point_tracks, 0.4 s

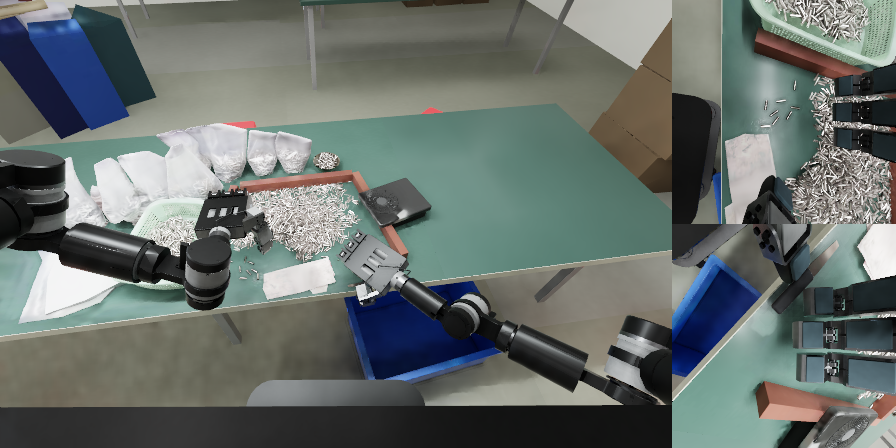R 78 160 894, 27 49 83, 14 83 -54, 10, tips -111 -72 125, -93 -90 114, -64 -102 117, -43 -122 111. L -210 45 833, 13 77 63, -71 -37 60, 81, tips -111 53 139, -134 143 137, -109 165 137, -84 183 130. Base. Camera 808, 0 -63 -77
0: (354.3, 264.4, 0.795)
1: (363.0, 276.2, 0.902)
2: (365.0, 286.1, 0.886)
3: (-0.111, -0.072, 0.125)
4: (-0.093, -0.090, 0.114)
5: (-0.064, -0.102, 0.117)
6: (-0.043, -0.122, 0.111)
10: (240.7, 204.3, 0.758)
11: (244.8, 233.9, 0.863)
12: (266.6, 249.4, 0.803)
13: (-0.111, 0.053, 0.139)
14: (-0.134, 0.143, 0.137)
15: (-0.109, 0.165, 0.137)
16: (-0.084, 0.183, 0.130)
base: (0.000, 0.000, 0.000)

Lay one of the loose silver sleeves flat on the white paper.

0: (347.0, 255.1, 0.789)
1: (356.1, 266.2, 0.898)
2: (357.8, 275.8, 0.884)
6: (-0.043, -0.122, 0.112)
10: (240.8, 204.3, 0.758)
11: (244.9, 233.9, 0.863)
12: (266.6, 249.4, 0.803)
13: (-0.111, 0.052, 0.139)
14: (-0.134, 0.144, 0.137)
15: (-0.109, 0.164, 0.137)
